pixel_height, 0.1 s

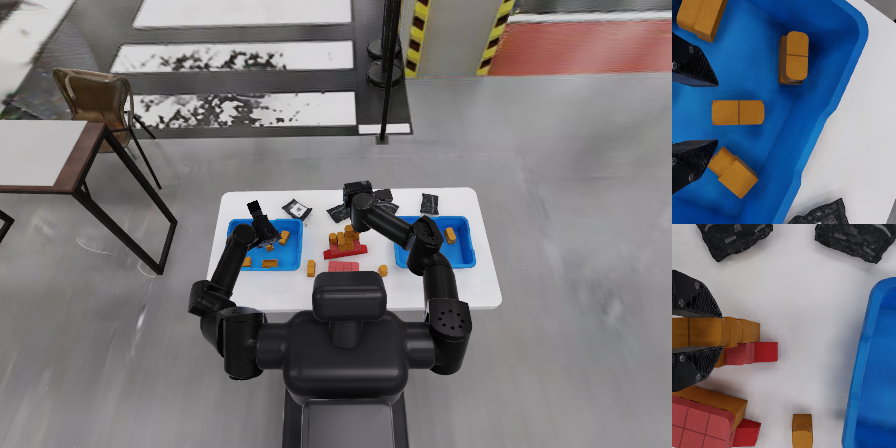R 53 1272 755, 0 100 1, 18 0 -98, 25. L -311 1346 730, -15 94 31, 90 0 44, 47. Camera 1437, -2 86 52, 100 2 0

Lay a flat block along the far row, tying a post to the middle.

R356227163500502500475 L267242091500500500499
